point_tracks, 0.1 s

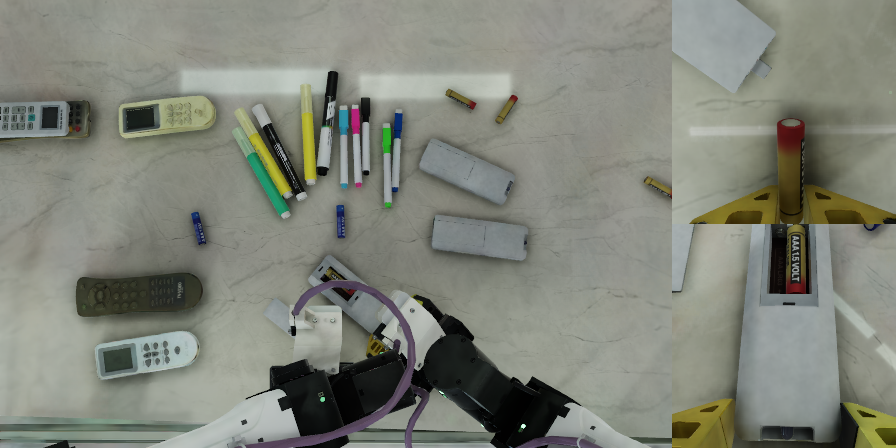R 68 128 822, -57 -33 75, 63 -76 15, 44. L -23 197 811, 0 8 100, 100 0 0, 9. Camera 847, -1 -20 -98
0: (458.3, 374.3, 0.732)
1: (374.5, 346.3, 0.818)
2: (406.3, 306.4, 0.827)
10: (314.5, 401.6, 0.692)
11: (329.5, 383.0, 0.811)
12: (306.0, 383.0, 0.811)

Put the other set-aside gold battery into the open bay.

0: (458.4, 374.3, 0.732)
1: (377.1, 343.1, 0.819)
2: (403.8, 309.6, 0.827)
10: (312.1, 400.5, 0.668)
11: (326.6, 381.8, 0.788)
12: (307.4, 382.0, 0.788)
